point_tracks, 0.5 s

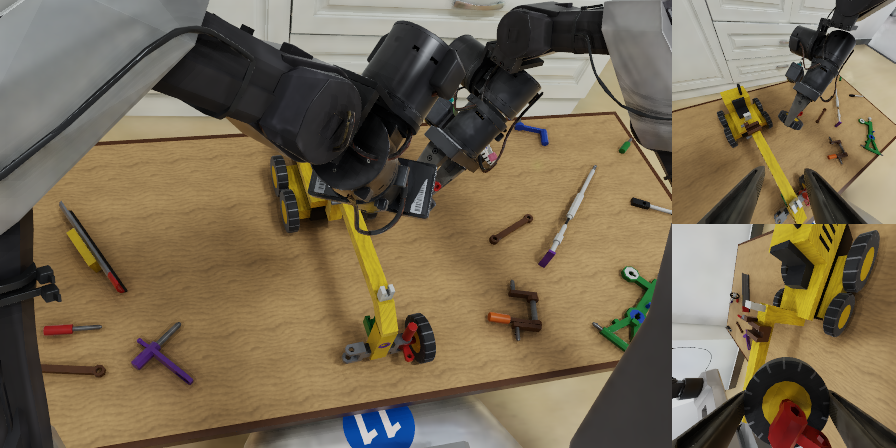R 110 -45 726, -63 72 28, 47 7 88, 66. L 47 -31 560, 20 11 97, 95 22 -22, 37. Camera 992, 12 -57 -81
0: (481.5, 121.1, 0.692)
1: (406.4, 186.1, 0.688)
2: (428.1, 194.2, 0.764)
10: (364.6, 171.0, 0.444)
11: (409.1, 200.1, 0.554)
12: (355.3, 188.6, 0.567)

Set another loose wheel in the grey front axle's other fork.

0: (455.9, 134.1, 0.658)
1: (381.4, 200.3, 0.650)
2: (397.9, 215.6, 0.684)
10: (401.6, 202.6, 0.462)
11: (414.8, 215.3, 0.581)
12: (362.2, 218.5, 0.581)
